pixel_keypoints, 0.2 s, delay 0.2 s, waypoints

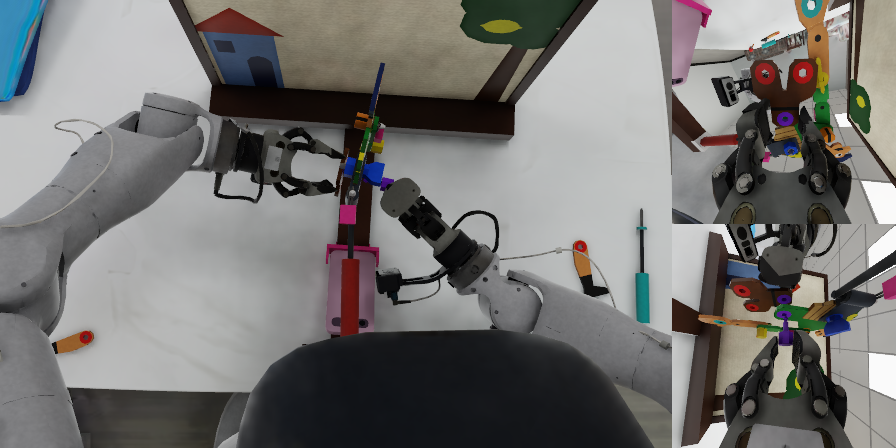R 81 -50 900, -73 -69 -2, -4 7 -100, 19. L -2 -79 910, 95 20 24, 23 -97 -10, 36. Camera 1072, 0 -17 -99

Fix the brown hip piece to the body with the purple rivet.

R613529501554445490554446512 L425395500505412502502431498
